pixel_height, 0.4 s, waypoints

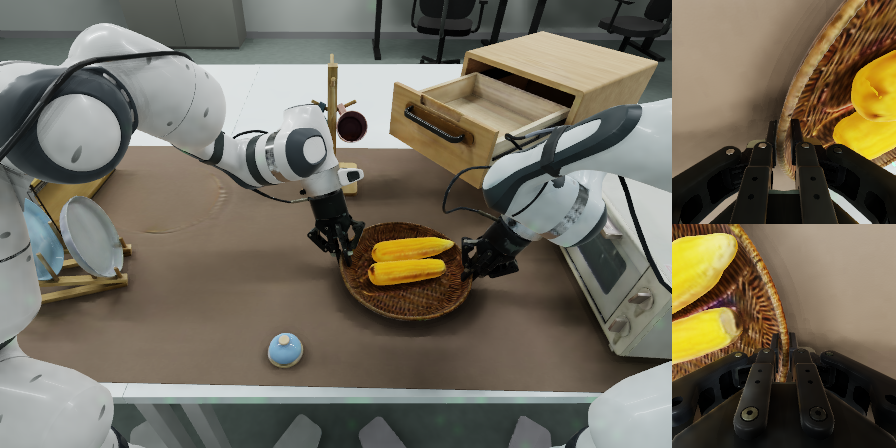R 285 641 559, -37 93 4, 91 37 -20, 12. L 19 641 608, 26 89 -37, 93 -34 -17, 14. Camera 671, 0 66 75, 100 0 0

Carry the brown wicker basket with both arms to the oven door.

R471274041501498501526 L344257040500500500524
